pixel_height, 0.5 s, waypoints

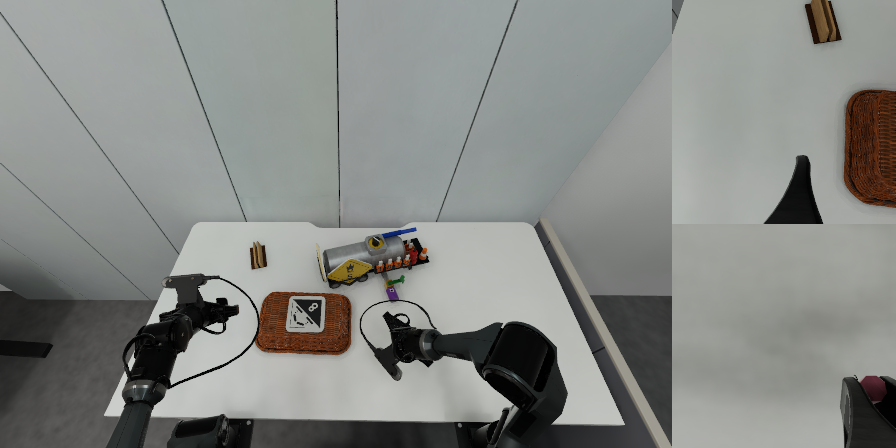R 185 883 304, 22 91 35, -64 -14 76, 12. L -316 699 320, -7 79 61, 99 0 11, 60. Camera 955, -1 77 63, 100 2 0

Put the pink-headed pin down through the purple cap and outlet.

R393324099491570573488 L211306256500500500501
